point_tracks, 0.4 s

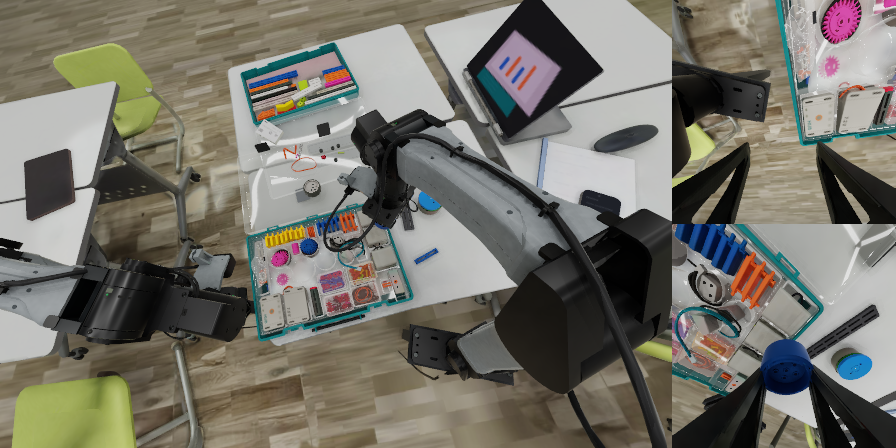R 111 -21 546, 10 37 93, 57 -78 25, 45. L -217 176 498, 8 36 93, 99 -10 -5, 70. Camera 618, -10 -36 -93
0: (391.6, 187.6, 0.435)
1: (378.0, 225.9, 0.538)
2: (393.0, 203.6, 0.554)
10: (192.9, 307.3, 0.386)
11: (251.2, 308.1, 0.496)
12: (208.6, 311.6, 0.500)

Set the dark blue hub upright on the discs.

0: (424.8, 164.4, 0.437)
1: (409.6, 198.7, 0.547)
2: (413.6, 191.8, 0.552)
10: (192.9, 307.3, 0.386)
11: (251.0, 308.1, 0.496)
12: (208.8, 311.6, 0.500)
